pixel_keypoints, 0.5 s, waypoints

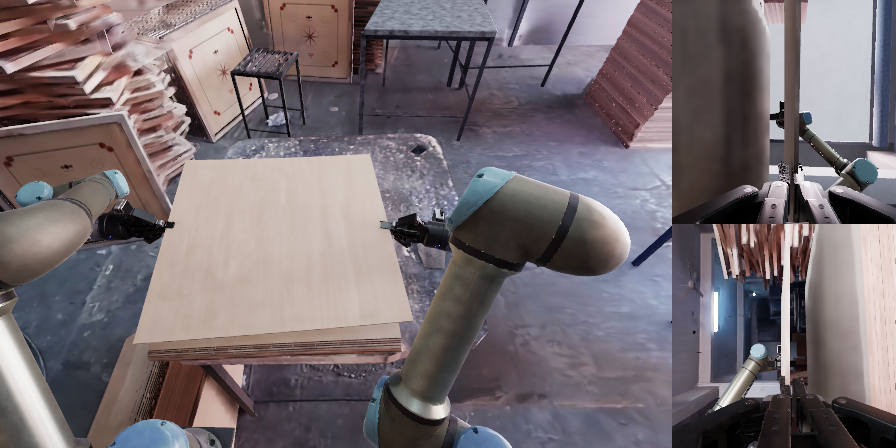R 140 8 978, -98 -16 9, -4 65 76, 5. L -460 8 953, 100 0 5, 4 -65 -76, 5. Camera 895, -2 -64 -77

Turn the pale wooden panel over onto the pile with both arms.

R589517498547504506547509499 L296507534338505533340509526
